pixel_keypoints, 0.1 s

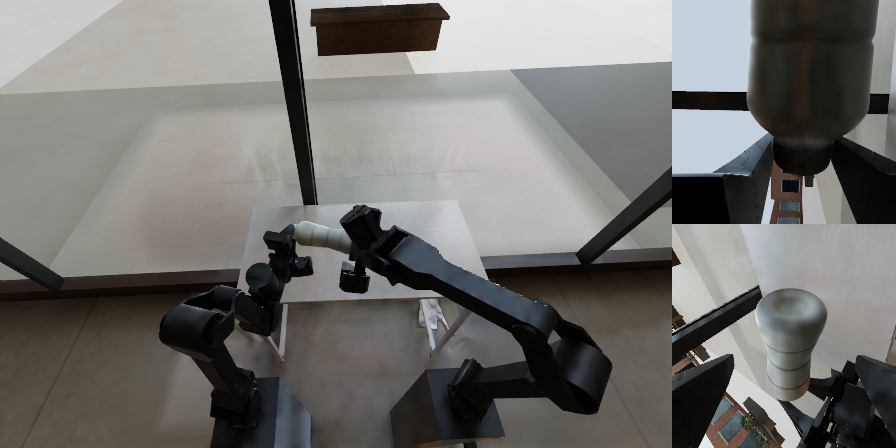R 31 49 704, -31 -8 95, -18 98 3, 86. L -119 21 788, 22 -82 53, 4 55 83, 34. Camera 845, -3 -63 -78

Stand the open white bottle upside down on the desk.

R531542522514496516508560518 L442572500458518495454505506
